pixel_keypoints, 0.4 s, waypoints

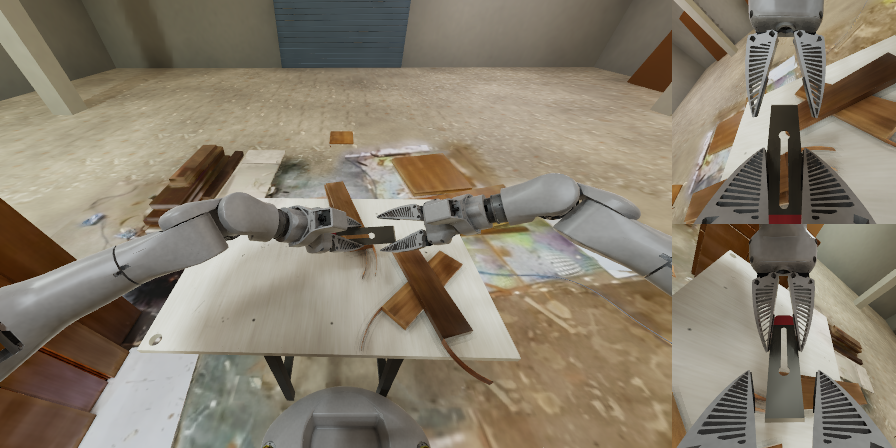R 127 23 643, -73 21 65, -6 -97 24, 78. L 55 31 654, 68 13 73, 7 97 -24, 45. Base. Camera 629, -1 -75 -67

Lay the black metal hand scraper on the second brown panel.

R581499526540538525537489521 L489510499522533501520502498 B500500500
